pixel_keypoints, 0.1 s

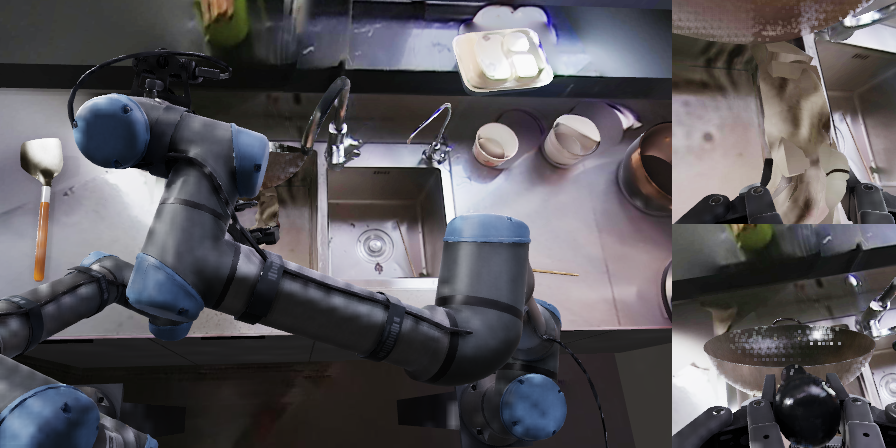R -230 -160 815, 0 -22 98, 99 14 3, 36. L -155 15 1122, 38 -19 91, 92 -4 -39, 41. Camera 1396, 8 -36 -93

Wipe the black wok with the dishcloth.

R335357500353352501365354499 L403527500438508505430509492
